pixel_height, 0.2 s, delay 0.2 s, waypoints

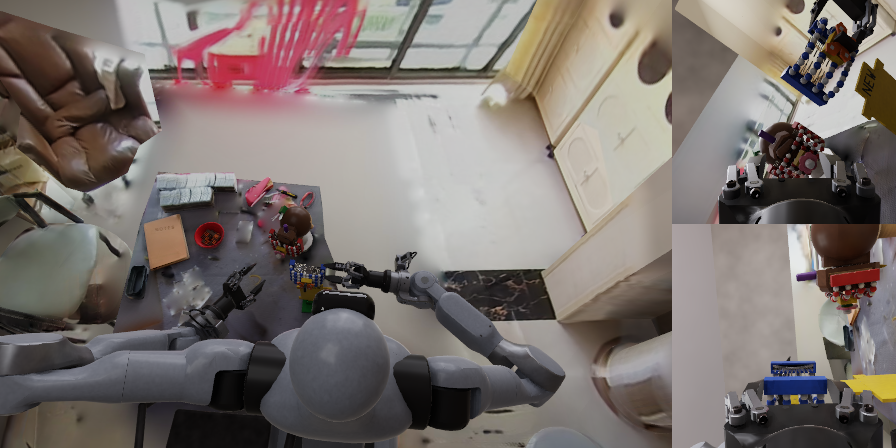R -22 1056 476, -99 -6 14, -6 100 -6, 71. L -219 1062 471, 53 29 80, 36 77 -52, 61. Camera 1291, 1 86 52, 100 -1 0

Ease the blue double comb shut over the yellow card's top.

R331274221507492493484 L268279221528508515526
